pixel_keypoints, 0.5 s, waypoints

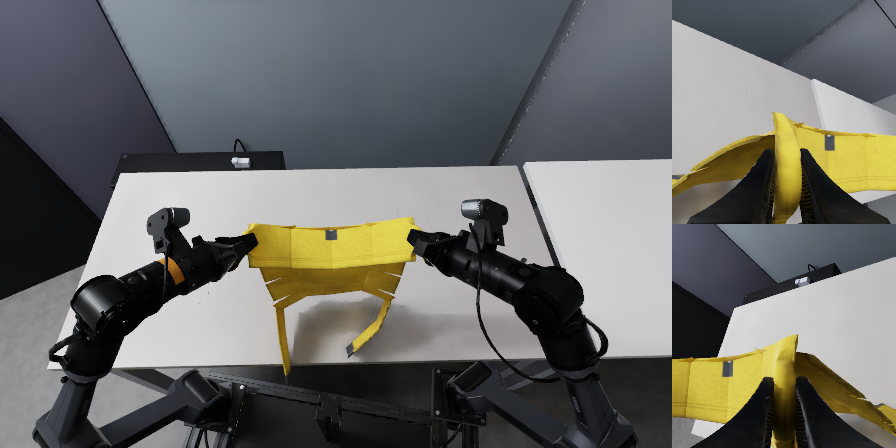R 138 23 623, -57 -33 75, 75 17 64, 12. L -151 31 623, 57 -34 75, 72 -23 -66, 12. Camera 1013, -1 -54 -84

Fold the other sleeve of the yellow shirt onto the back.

R619550582569514601578516582 L372558582422518601414521582
